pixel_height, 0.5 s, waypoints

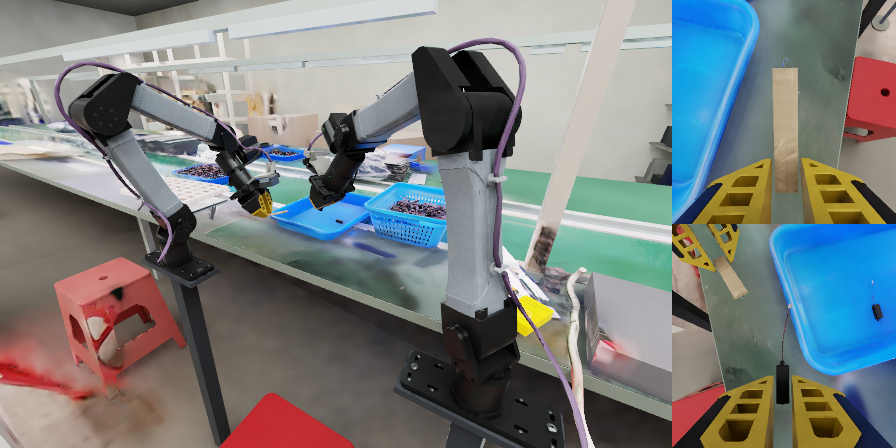R -41 253 700, -42 78 47, 75 0 66, 8. L -196 299 758, 57 80 -18, -29 -1 -96, 15. Camera 397, 0 40 91, 100 0 0

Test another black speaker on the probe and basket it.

R389180184491570497495 L266212098500500500485
